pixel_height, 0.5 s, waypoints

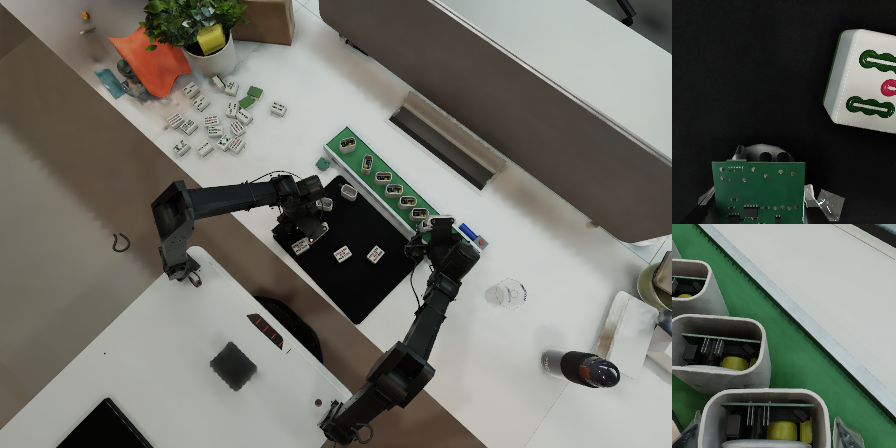R 266 1012 236, -6 60 80, 100 0 7, 61. L -106 1045 270, 7 99 -7, -74 1 -67, 38. Camera 1071, 0 97 24, 100 0 0

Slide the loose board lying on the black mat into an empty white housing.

R432229110500501499501 L296215074489466494488
